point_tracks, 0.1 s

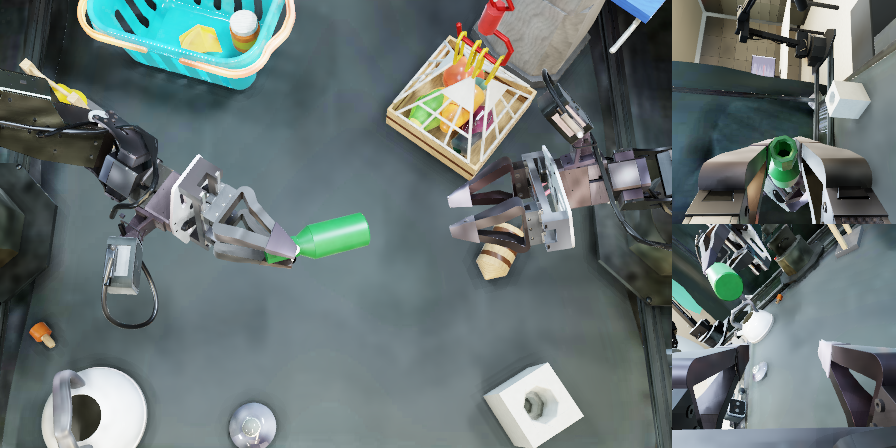R 140 -12 688, -96 16 23, 12 -51 85, 54. L -50 29 618, 84 54 -6, -15 33 93, 15. Camera 848, 0 -29 -96
0: (584.2, 194.2, 0.661)
1: (468.8, 230.8, 0.656)
2: (464.9, 196.6, 0.720)
10: (180.9, 187.7, 0.625)
11: (282.9, 259.1, 0.634)
12: (285.7, 248.6, 0.602)

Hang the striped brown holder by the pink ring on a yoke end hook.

0: (590.0, 196.4, 0.655)
1: (471.5, 232.7, 0.660)
2: (474.1, 206.4, 0.727)
10: (181.0, 187.6, 0.625)
11: (283.5, 256.9, 0.628)
12: (285.1, 250.8, 0.609)
